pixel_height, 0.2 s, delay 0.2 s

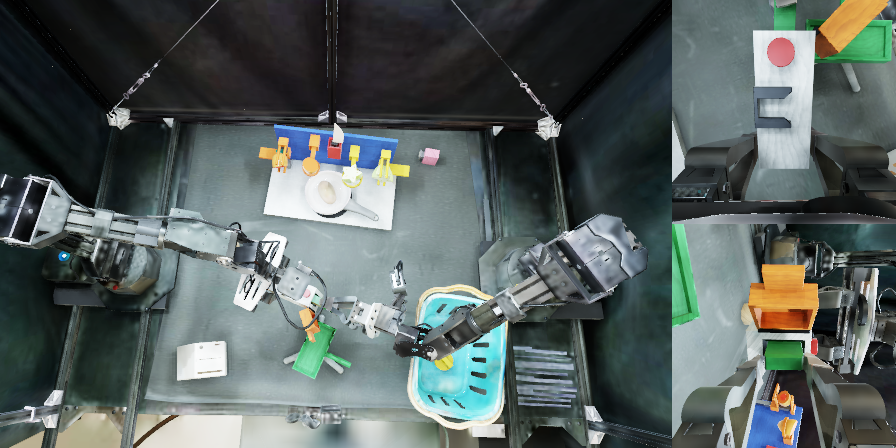R -12 859 102, -88 25 40, -23 -97 10, 31. L -114 883 145, 30 94 -14, -41 -1 -91, 40. Camera 1043, 1 95 30, 100 -1 0

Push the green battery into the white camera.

R322303184500501501469 L279285160500500500460
